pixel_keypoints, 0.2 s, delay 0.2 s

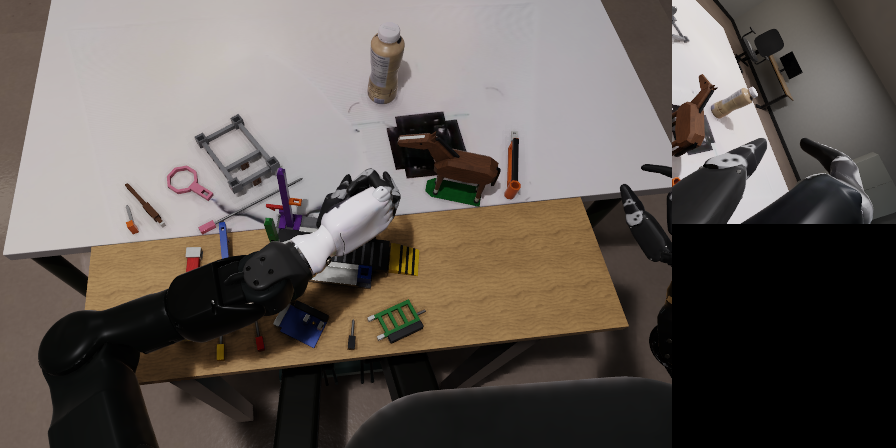R 380 -58 648, -58 -72 38, 36 -65 -67, 27, tips -1 92 171, -1 139 179, -14 100 120, -32 100 120, -50 102 118. L 43 -65 722, 6 -71 70, 99 -7 -16, 44, tips -1 93 167, -6 151 175, 7 102 116, 26 106 115, 44 111 111. Camera 872, 0 -45 -90

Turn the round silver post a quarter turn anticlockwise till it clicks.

R869535501783453503812410498t500501500i500500500r500500500 L512561560549474552502473559t500500500i500500500
